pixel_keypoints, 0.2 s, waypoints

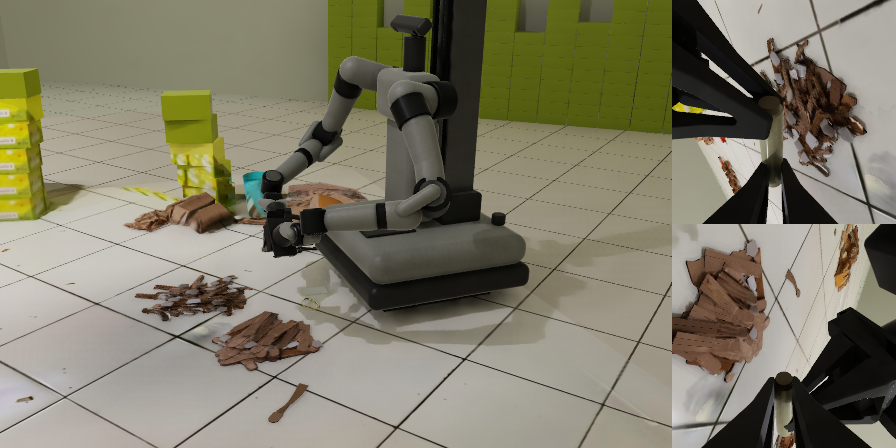R -150 55 1848, 15 73 -66, 19 -68 -71, 11. L -182 65 1818, -50 36 79, 24 93 -27, 8. Camera 876, 0 -94 -34

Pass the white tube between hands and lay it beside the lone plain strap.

R441483500444540505447521495 L452513501433541501431530500
